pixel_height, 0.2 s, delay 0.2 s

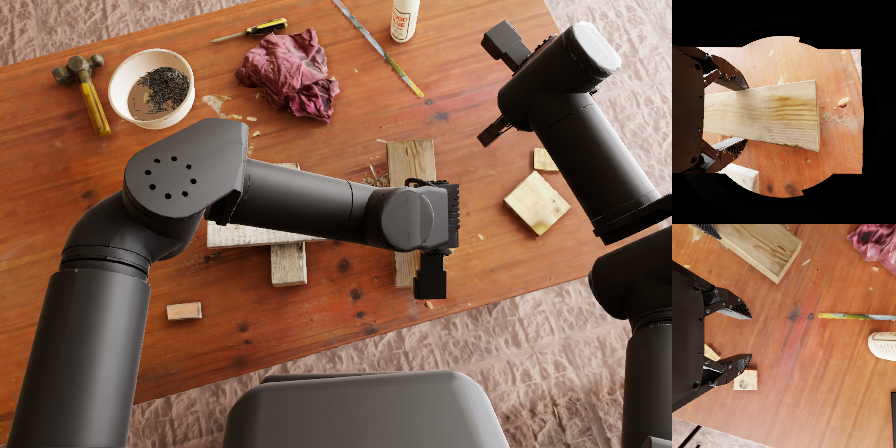R 276 821 438, -10 99 14, 81 0 59, 69. L 104 830 274, -1 94 34, -100 -1 -2, 86. Camera 855, -5 96 29, 100 5 0

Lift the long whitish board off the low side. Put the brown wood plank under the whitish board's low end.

R515120035504504503499 L412213012500500500458
